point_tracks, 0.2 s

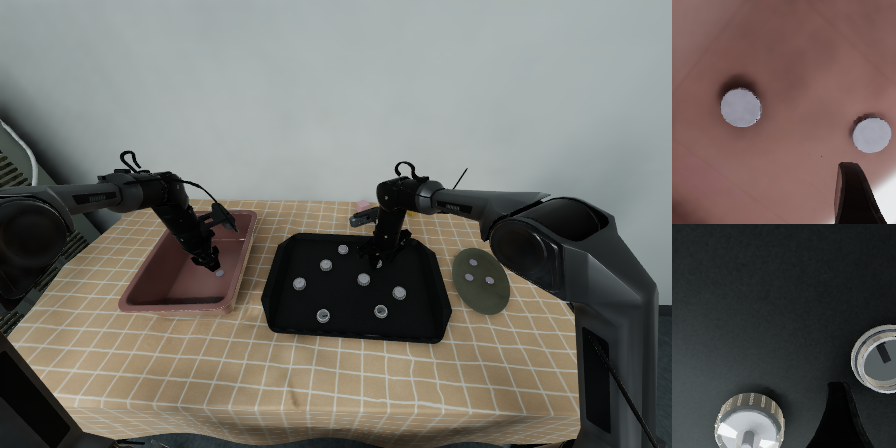R 116 96 637, -1 72 70, 90 -30 32, 43. L -305 90 598, 5 69 72, 68 51 -53, 33. Camera 534, 0 -73 -68
0: (387.5, 228.4, 0.553)
1: (370.2, 265.2, 0.626)
2: (390.3, 256.7, 0.647)
10: (187.5, 227.6, 0.511)
11: (215.9, 267.5, 0.583)
12: (207.1, 254.6, 0.612)

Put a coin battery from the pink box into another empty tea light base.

10: (188.3, 230.6, 0.515)
11: (216.2, 270.0, 0.587)
12: (207.5, 257.0, 0.616)
